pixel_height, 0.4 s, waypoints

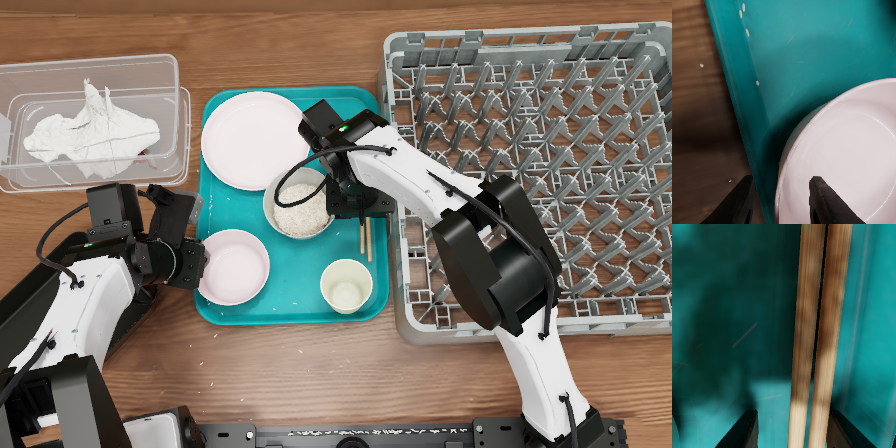R 36 894 331, 6 100 0, 100 -6 1, 33. L -222 858 244, 24 92 31, 96 -17 -24, 26. Camera 914, -1 95 33, 100 1 0

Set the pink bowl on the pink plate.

R362212015500501499473 L195258050497498501474
